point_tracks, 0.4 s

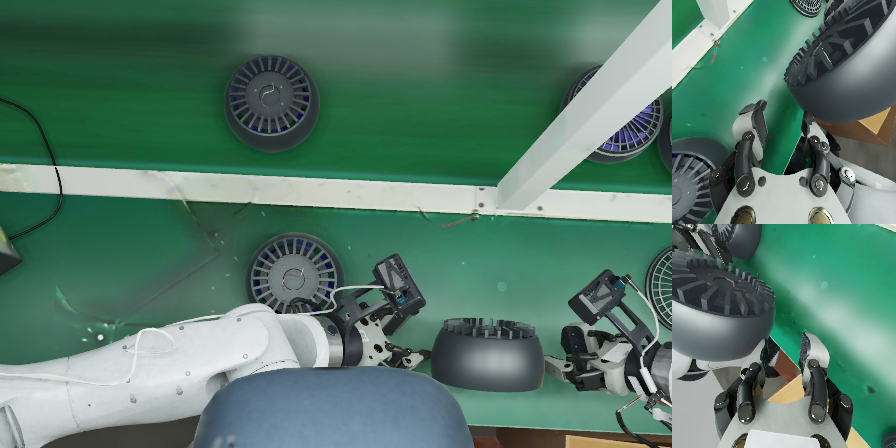R 280 164 1150, -66 -5 75, 69 -43 58, 44. L 101 145 1152, 76 -1 64, 42 76 -49, 45. Camera 1288, 0 -16 -99
0: (643.3, 369.4, 1.060)
1: (542.6, 366.7, 1.131)
2: (570.3, 340.8, 1.168)
10: (343.9, 347.3, 1.075)
11: (427.7, 359.6, 1.136)
12: (403.9, 317.7, 1.168)

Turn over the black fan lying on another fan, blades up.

0: (635.9, 357.5, 1.064)
1: (536.1, 364.4, 1.133)
2: (565.2, 349.5, 1.176)
10: (349.8, 340.9, 1.077)
11: (433.4, 359.6, 1.135)
12: (403.9, 327.1, 1.178)
